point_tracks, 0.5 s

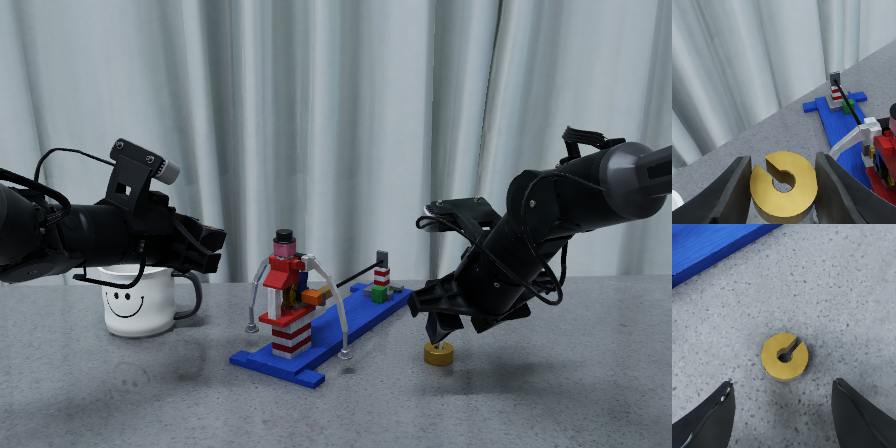R 131 109 775, -25 58 77, 93 -9 37, 51. L -146 10 778, 51 0 86, 81 34 -48, 33. Camera 369, 0 -96 -27
0: (503.7, 265.0, 0.682)
1: (427.9, 329.5, 0.762)
2: (484.3, 319.9, 0.788)
10: (117.0, 234.1, 0.675)
11: (220.4, 241.5, 0.765)
12: (185.3, 224.6, 0.790)

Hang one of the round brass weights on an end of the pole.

0: (503.8, 265.1, 0.682)
1: (427.5, 329.5, 0.762)
2: (484.6, 319.8, 0.788)
10: (148.4, 259.6, 0.709)
11: (249.0, 287.6, 0.782)
12: (227.3, 274.7, 0.811)
